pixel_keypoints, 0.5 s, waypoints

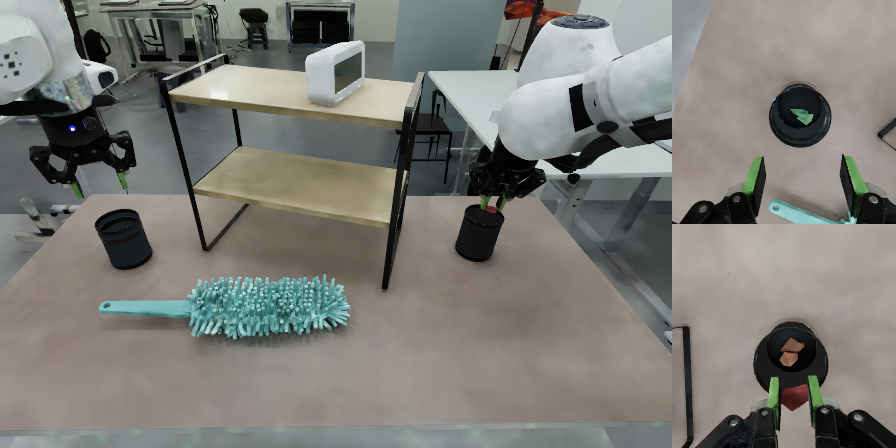R 311 -42 733, 1 64 76, 98 13 -12, 26. L -417 -65 658, -13 67 73, 86 -29 42, 65. Camera 674, 2 -80 -60

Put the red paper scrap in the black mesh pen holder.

R676397502650466499660468504 L242361500294437500241455500
